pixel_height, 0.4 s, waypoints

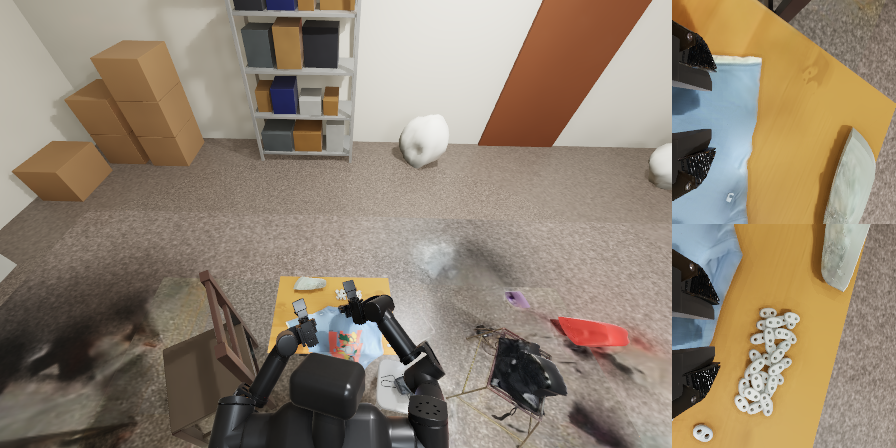R 67 1260 584, -14 86 50, 96 -1 30, 25. L -142 1250 485, -21 87 45, 91 0 42, 36. Camera 1309, 1 75 67, 100 -1 0

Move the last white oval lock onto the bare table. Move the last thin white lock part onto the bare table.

R322310046497508500505 L290324058500504500502
